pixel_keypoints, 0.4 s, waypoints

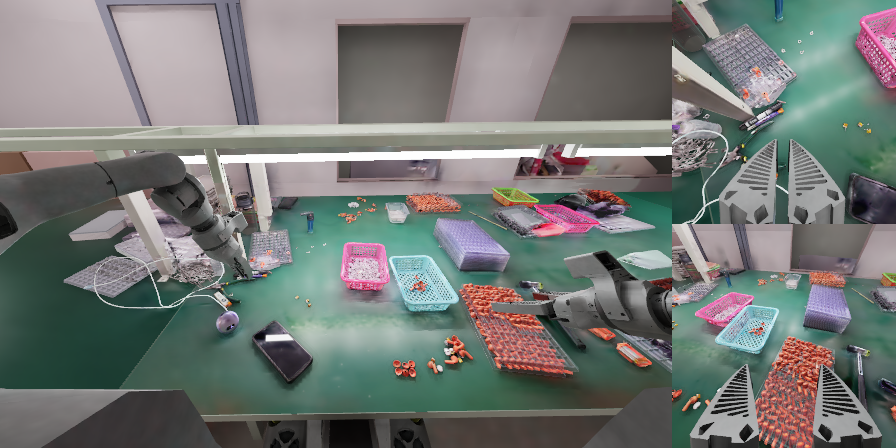R 449 191 564, -18 27 95, 97 -13 22, 118. L -293 163 738, 14 69 71, 91 19 -37, 19. Base. Camera 570, -1 -88 -47

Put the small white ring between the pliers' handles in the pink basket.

R736621499657624501701607500 L376558518401591515390586517 B500500500
